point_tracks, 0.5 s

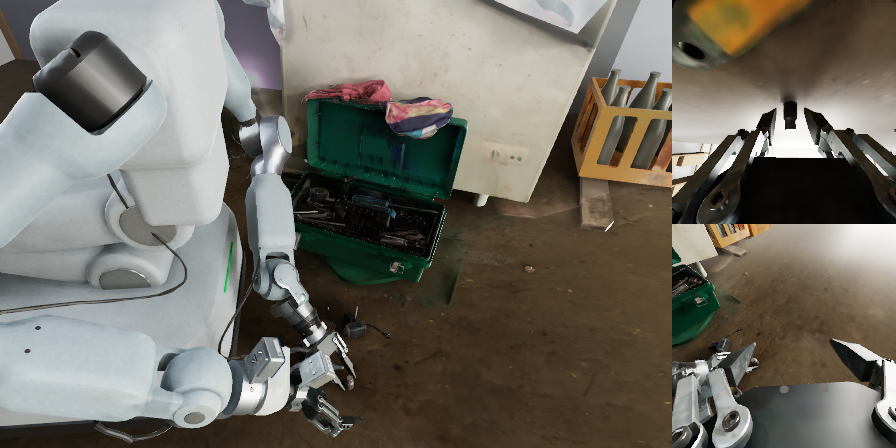R 31 302 762, 76 28 59, 33 61 -72, 101. L 27 368 999, 56 83 9, 64 -50 59, 39. Camera 953, 0 -75 -66
0: (298.9, 389.5, 0.691)
1: (341.6, 363.9, 0.806)
2: (366.2, 425.0, 0.719)
10: (318.7, 340.1, 0.988)
11: (355.0, 372.3, 1.016)
12: (339.4, 390.2, 0.982)

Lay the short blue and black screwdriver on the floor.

10: (315.8, 315.1, 0.978)
11: (348.6, 349.9, 1.014)
12: (334.2, 366.4, 0.974)
